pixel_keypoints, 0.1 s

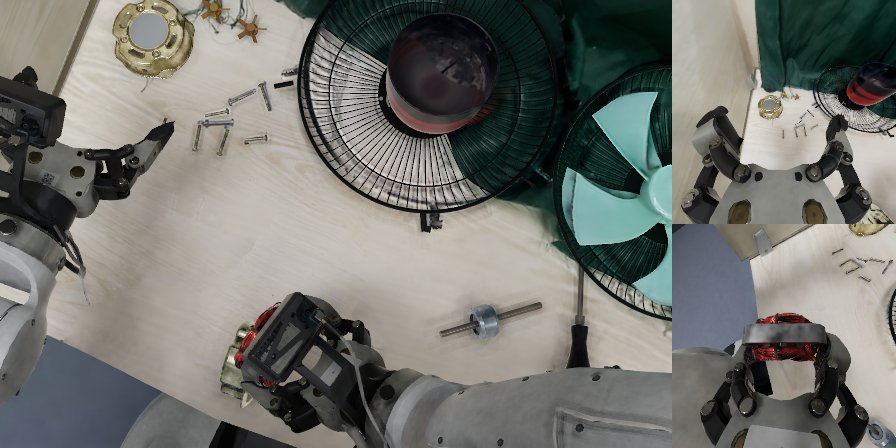R -58 119 779, -72 -26 65, 57 -75 34, 89. L -214 -115 749, 31 -84 45, 94 32 -5, 120. Camera 926, 0 -16 -99

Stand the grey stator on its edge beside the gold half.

R561766535448755539477660513 L210474500341350500201279500
